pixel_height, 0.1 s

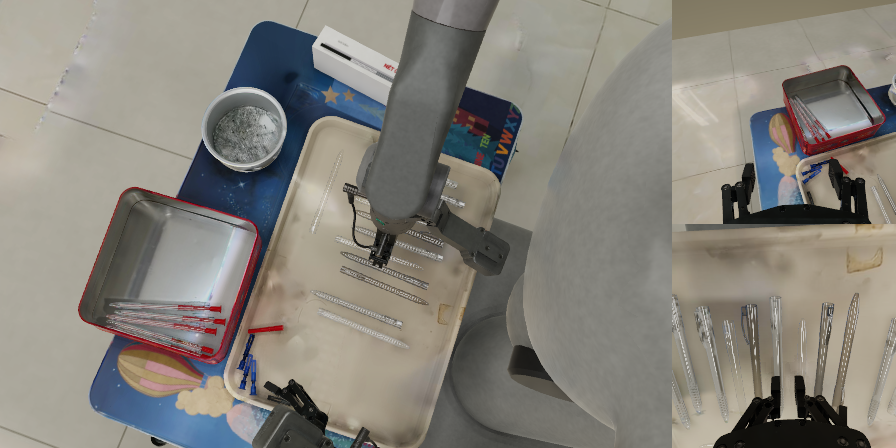R 68 1079 271, 0 100 0, -35 0 -94, 13. L -79 874 26, -72 55 42, 52 2 85, 70. Camera 1107, 0 96 26, 100 0 0

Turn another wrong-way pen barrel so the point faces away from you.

R385246028500500500499
